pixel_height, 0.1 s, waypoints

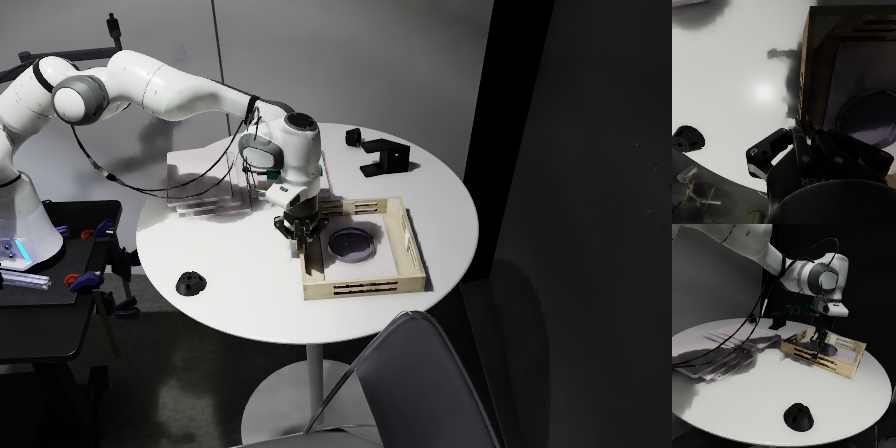R -85 966 1060, -3 100 -1, 99 3 13, 15. Camera 1006, 0 65 76, 100 0 0

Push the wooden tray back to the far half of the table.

R305240052500504497486
